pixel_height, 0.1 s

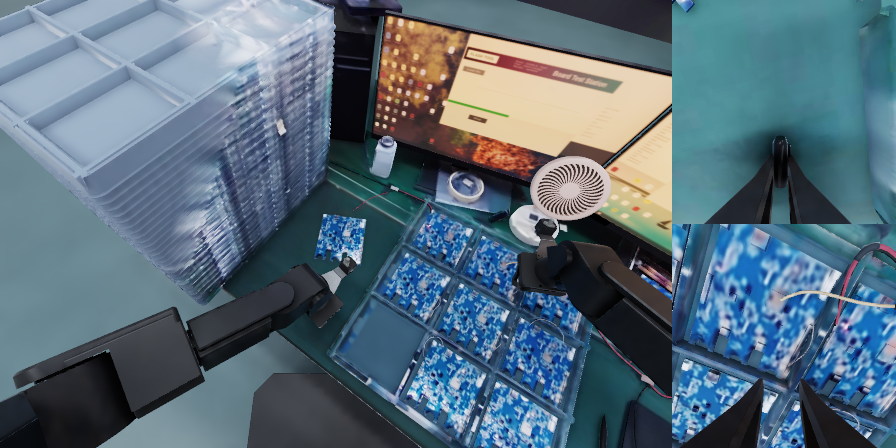R 398 604 217, 2 99 15, 99 0 -17, 28. L -31 664 186, 11 99 10, 67 0 -74, 10. Base. Camera 677, 0 86 51, 100 0 0

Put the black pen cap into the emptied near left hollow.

R523282073500500500501 L320305014499500501490 B500500500
